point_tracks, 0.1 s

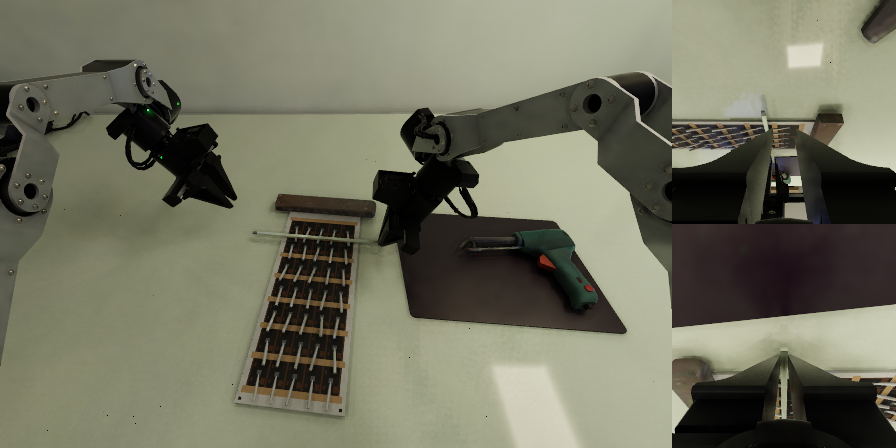R 85 29 593, -40 61 68, -11 71 -70, 6. L -195 -45 598, 59 61 54, 11 -72 69, 19. Camera 476, 1 -69 -72
0: (422.0, 195.8, 0.511)
1: (383.3, 234.9, 0.602)
2: (383.2, 245.6, 0.584)
10: (172.9, 151.7, 0.533)
11: (232.6, 192.4, 0.612)
12: (225.4, 206.7, 0.584)

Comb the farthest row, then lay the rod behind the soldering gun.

0: (456.2, 172.2, 0.489)
1: (410.4, 216.7, 0.579)
2: (410.9, 224.9, 0.565)
10: (173.1, 151.7, 0.534)
11: (232.8, 192.2, 0.612)
12: (225.6, 206.8, 0.585)
